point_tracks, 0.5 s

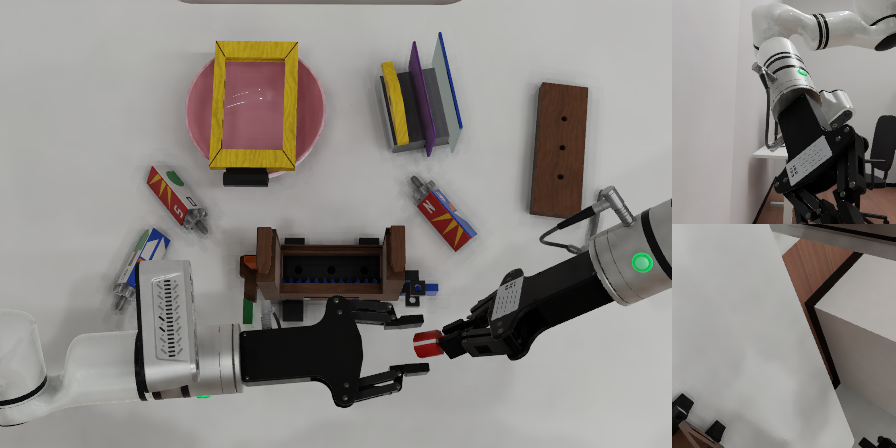R 99 93 727, -75 43 51, -27 50 -82, 9. L 60 101 740, 100 -7 6, 9 94 -32, 33. Camera 950, 0 -27 -96
0: (588.3, 280.6, 0.666)
1: (460.0, 327.9, 0.739)
2: (454.2, 349.6, 0.715)
10: (263.3, 357.5, 0.732)
11: (411.7, 377.5, 0.731)
12: (404.4, 314.7, 0.748)

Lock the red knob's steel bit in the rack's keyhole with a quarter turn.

0: (588.4, 280.6, 0.666)
1: (459.2, 331.2, 0.735)
2: (455.2, 346.1, 0.719)
10: (278.3, 356.8, 0.733)
11: (426.6, 378.1, 0.732)
12: (419.1, 314.0, 0.749)
